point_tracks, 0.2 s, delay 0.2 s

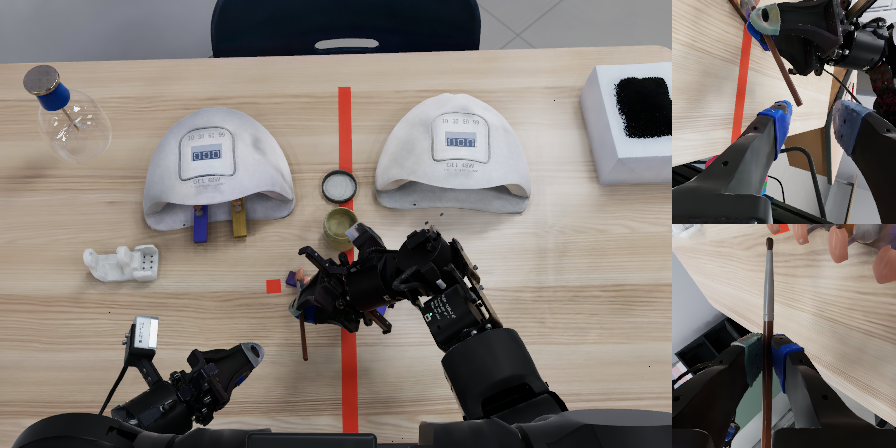R -49 108 835, -78 33 54, 60 63 49, 4. L -91 145 729, 71 -38 59, 38 -50 -78, 27. Camera 867, -3 -41 -91
0: (374.5, 283.4, 0.771)
1: (291.4, 304.4, 0.829)
2: (303.3, 315.1, 0.841)
10: (158.1, 416.0, 0.658)
11: (259.6, 348.7, 0.711)
12: (247.3, 363.4, 0.747)

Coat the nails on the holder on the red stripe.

0: (371.7, 285.0, 0.760)
1: (288.8, 307.1, 0.820)
2: (299.0, 316.2, 0.829)
10: (158.1, 415.9, 0.658)
11: (259.8, 348.5, 0.710)
12: (247.2, 363.5, 0.748)
